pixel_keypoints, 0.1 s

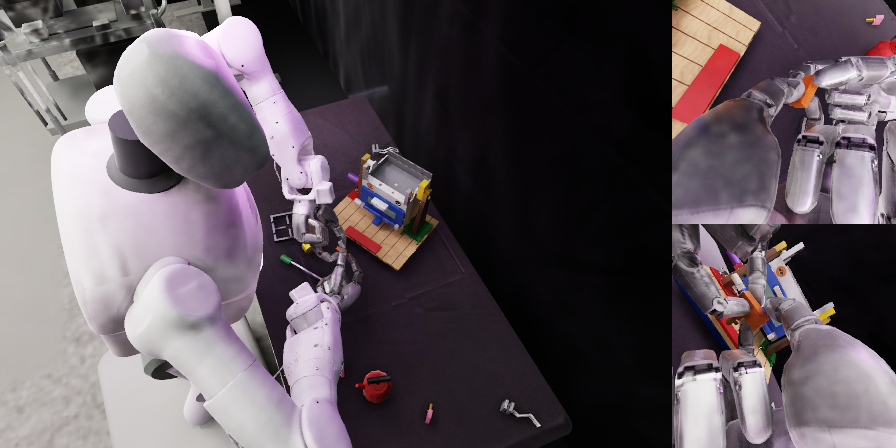R 23 75 1100, -2 -90 43, -33 -40 -85, 23, tips -49 -78 195, -47 -110 195, -27 -77 96, -7 -80 91, 11 -88 81. L 12 67 1108, 79 61 -6, -61 78 -14, 7, tips -43 87 188, -44 102 189, -27 77 97, -6 80 92, 12 87 83. Camera 1063, -1 -56 -83

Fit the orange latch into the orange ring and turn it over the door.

R511615500511547492507542508t503496498i502504498m500500500r500500500l500500500 L467497500503545501507536500t500500500i500500500l500500500
